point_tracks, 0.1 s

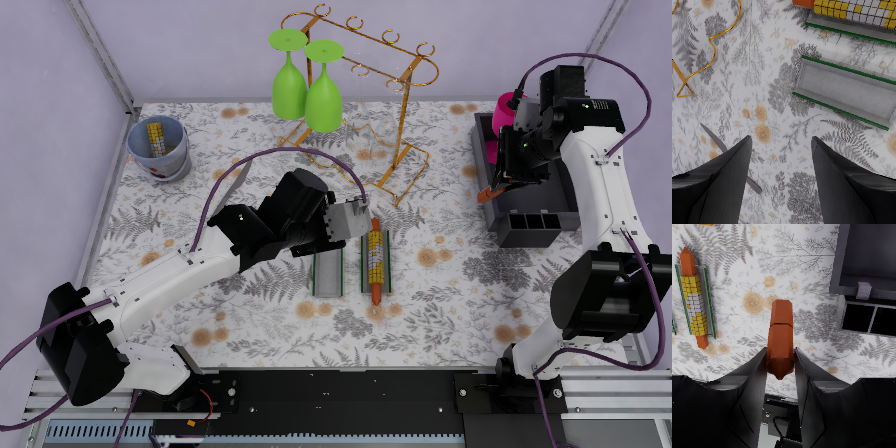R 305 -75 881, -21 13 97, 98 7 20, 20. L -41 1 888, 45 -10 89, 22 98 0, 48. Camera 945, -1 -50 -86
0: (539.9, 167.9, 0.765)
1: (490.0, 182.8, 0.877)
2: (509.4, 184.6, 0.885)
10: (278.3, 231.6, 0.782)
11: (318.0, 242.1, 0.888)
12: (310.3, 207.0, 0.888)

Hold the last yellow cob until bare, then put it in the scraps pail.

0: (555.2, 162.9, 0.771)
1: (514.6, 191.4, 0.883)
2: (529.7, 192.0, 0.885)
10: (293.7, 232.2, 0.788)
11: (330.0, 239.7, 0.897)
12: (316.5, 206.7, 0.899)
